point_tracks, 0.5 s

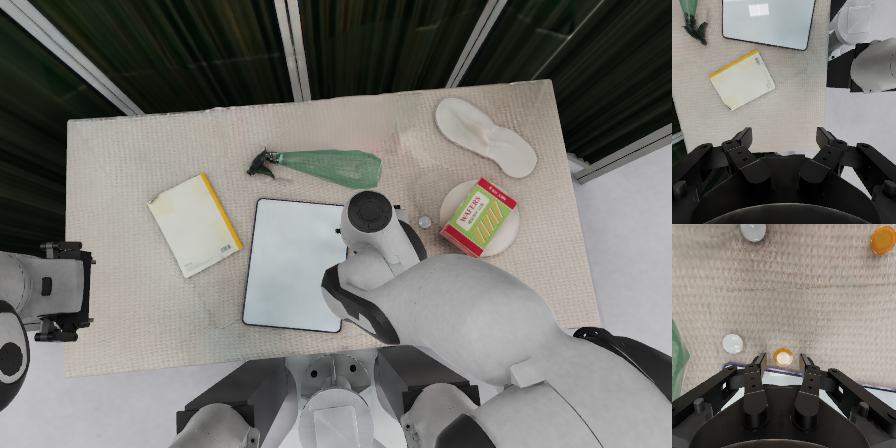R 53 41 966, 0 18 98, 7 98 -18, 46. L -400 108 671, -2 17 98, 6 98 -17, 85. Camera 985, 0 -17 -98
0: (361.8, 233.2, 0.848)
1: (357.6, 227.7, 0.972)
2: (359.9, 255.7, 0.960)
10: (35.1, 290.1, 0.552)
11: (85.4, 324.9, 0.662)
12: (88.5, 258.7, 0.679)

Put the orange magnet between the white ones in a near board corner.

0: (361.1, 234.3, 0.855)
1: (356.9, 228.7, 0.979)
2: (359.2, 256.7, 0.967)
10: (35.2, 290.1, 0.553)
11: (85.5, 324.8, 0.662)
12: (88.5, 258.7, 0.680)
